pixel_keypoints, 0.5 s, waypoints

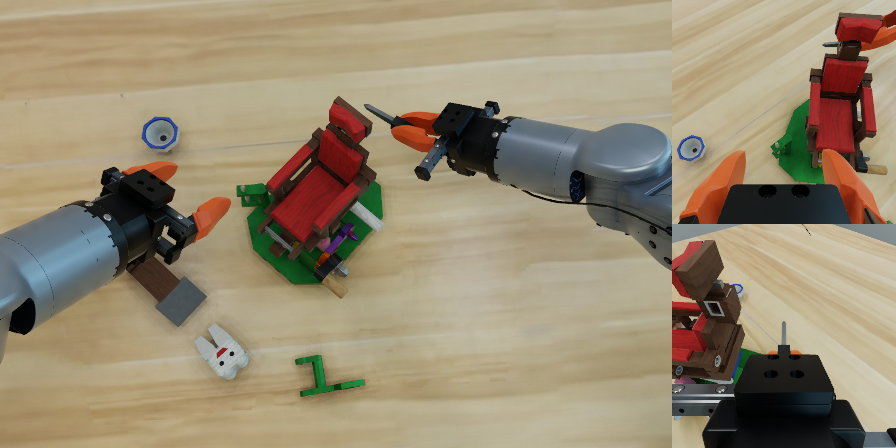R 76 -108 660, -69 -28 66, 58 -77 27, 12. L -132 -34 556, 41 -37 84, 82 54 -16, 55. Camera 756, 0 -30 -95

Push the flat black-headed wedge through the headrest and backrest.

R681433434575396443586376439 L266520500394480499327413501
